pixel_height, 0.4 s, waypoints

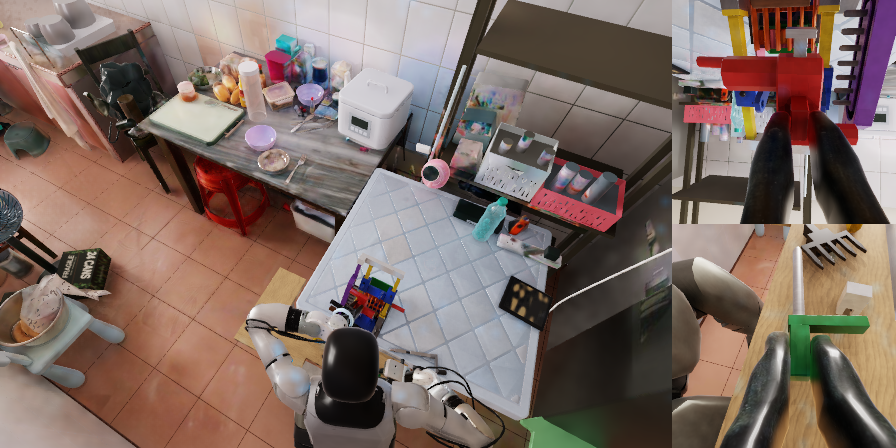R 143 1152 237, -81 53 23, 26 -2 97, 12. L 82 1008 401, 44 61 65, -83 1 55, 10. Camera 1199, 1 82 57, 100 -2 0

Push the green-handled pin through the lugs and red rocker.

R385361077526506491488 L369307175513489498490
